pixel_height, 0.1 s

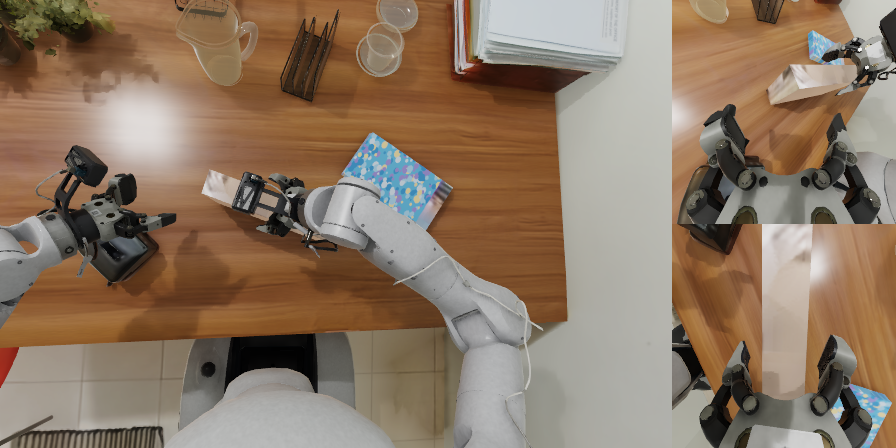R -17 770 106, -56 81 16, 31 3 95, 100. L -220 725 105, 72 52 46, 70 -48 -54, 111. Camera 921, 16 98 9, 99 -16 0

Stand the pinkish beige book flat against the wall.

R269206140499501500477 L156200197500500500499
